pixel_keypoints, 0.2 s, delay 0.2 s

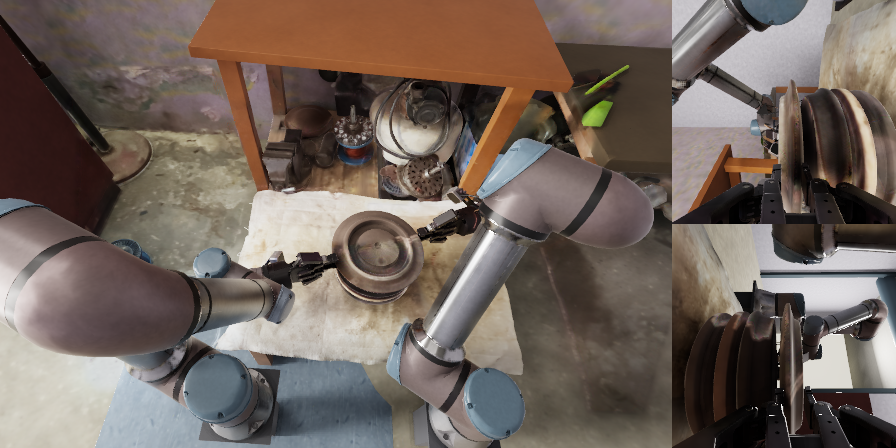R 230 28 959, -95 26 -19, 1 -57 -82, 23. L -9 95 906, 95 -26 19, -1 57 82, 23. Camera 951, 2 -57 -82

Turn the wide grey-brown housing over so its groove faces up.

R626498508587521505590510512 L446579504491565504492553504
